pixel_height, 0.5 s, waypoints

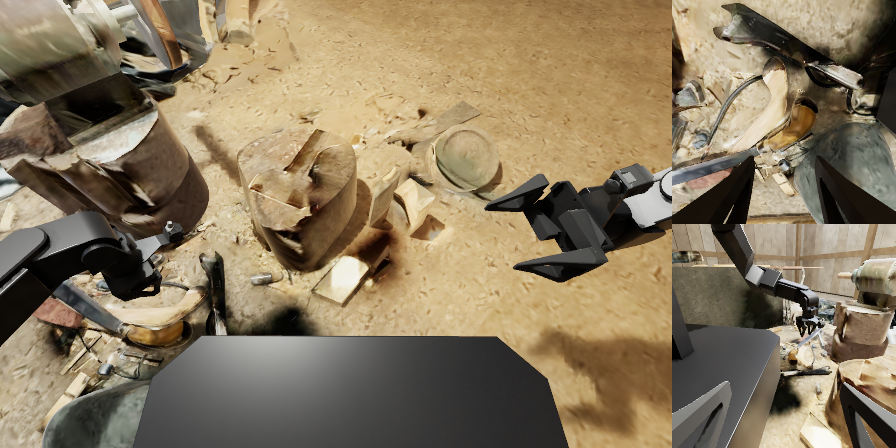R 226 341 183, -99 1 -16, -16 0 99, 85. L -359 556 191, -4 100 -3, 66 0 -75, 47. Base. Camera 759, 0 87 50, 100 -1 0

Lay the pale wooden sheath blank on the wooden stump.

R509234418500500500499 L148282203500500500501 B502505489
